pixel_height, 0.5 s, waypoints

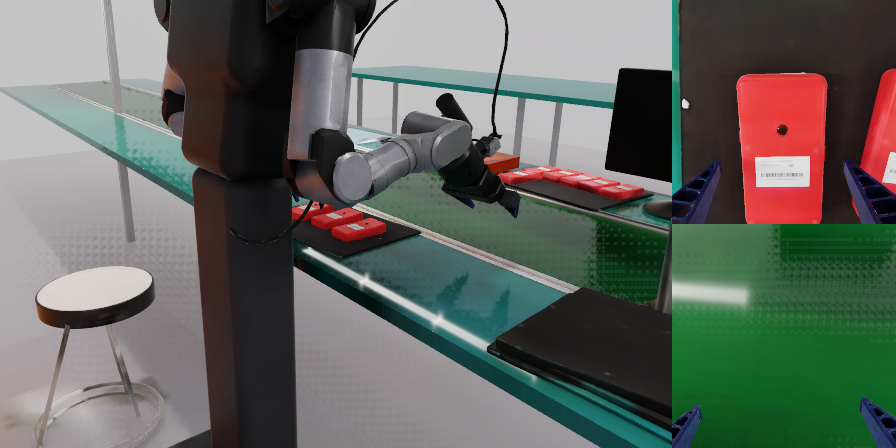R 340 386 1249, 56 61 55, 71 -1 -71, 103. L -66 435 1469, 15 97 16, 73 0 -68, 86. Camera 474, 0 32 95, 100 0 0

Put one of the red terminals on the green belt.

L310207024500500500501
